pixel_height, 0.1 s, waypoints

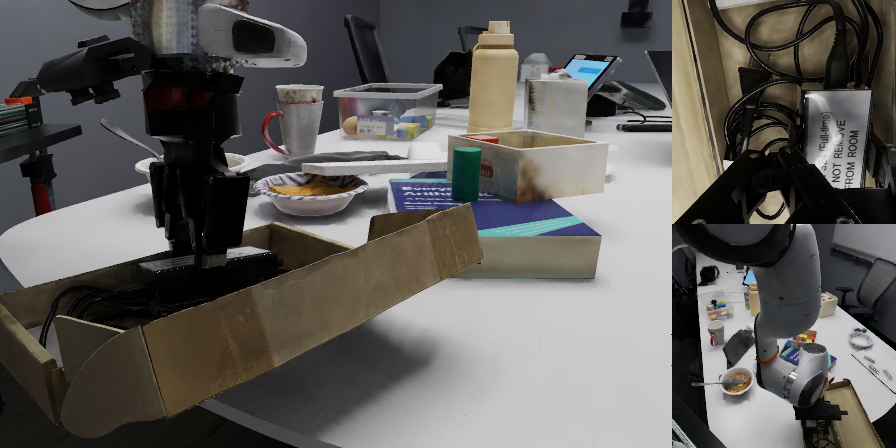R -116 182 437, -2 99 -14, -60 10 80, 46. Camera 210, 0 30 96, 100 0 0

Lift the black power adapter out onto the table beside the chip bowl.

R198232069499499498460
